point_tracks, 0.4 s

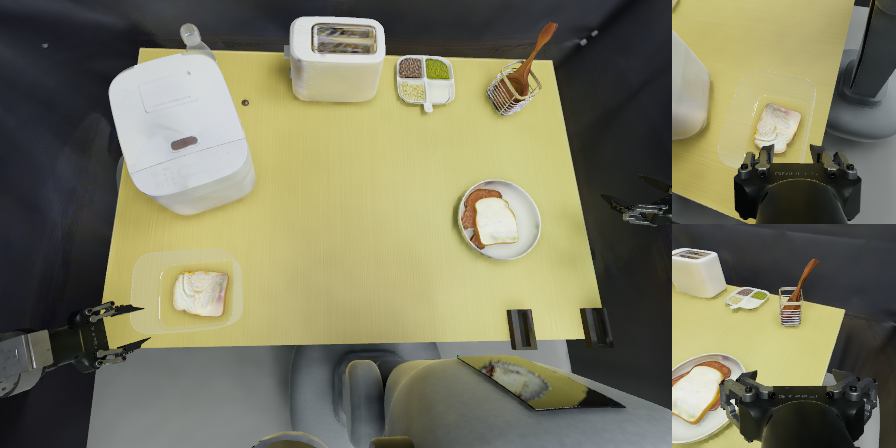R 608 -84 766, -37 -55 75, 91 -40 15, 102. L -340 176 629, 30 4 95, 29 95 -14, 51. Camera 846, 6 -26 -96
0: (681.4, 214.3, 0.676)
1: (597.7, 195.5, 0.757)
2: (642.2, 174.0, 0.775)
10: (74.4, 342.7, 0.514)
11: (147.0, 344.1, 0.624)
12: (138.4, 304.5, 0.633)

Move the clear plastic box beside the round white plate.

10: (92.3, 340.4, 0.529)
11: (154.3, 348.2, 0.638)
12: (151.3, 308.4, 0.650)
